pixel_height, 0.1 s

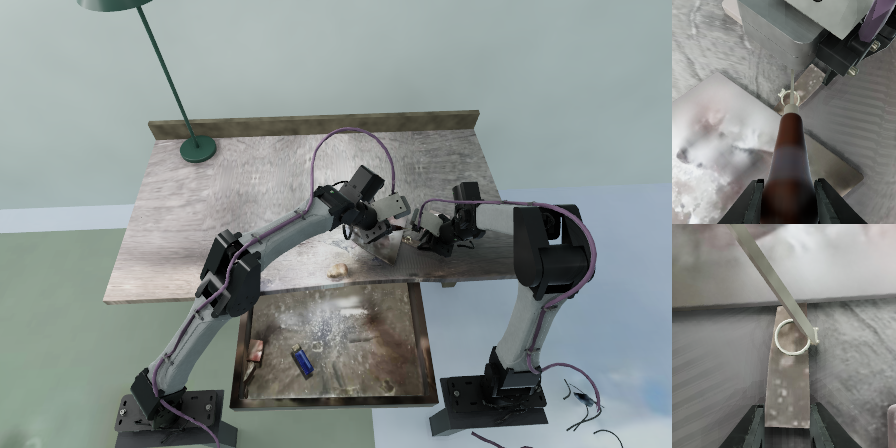R 240 867 534, -49 84 22, 37 -3 93, 20. L 127 775 526, 60 77 24, 31 6 -95, 21. Camera 884, 0 82 57, 100 0 0

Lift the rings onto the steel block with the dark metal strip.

R423243020501500500480 L385227106500500500479
